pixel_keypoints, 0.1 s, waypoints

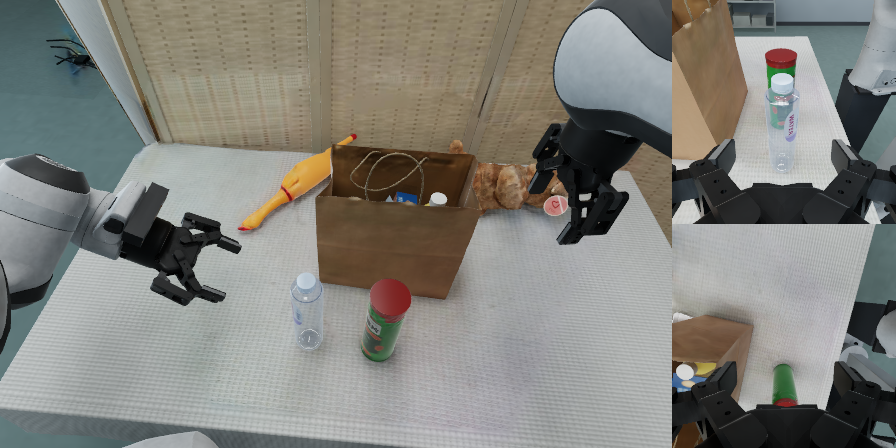R 289 -15 538, -4 66 75, 9 75 -65, 85. L -173 77 645, 85 40 33, -11 76 -64, 85. Camera 789, 3 -63 -78

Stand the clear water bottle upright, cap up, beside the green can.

R759374501697442503732531496 L318527505383609508400532502
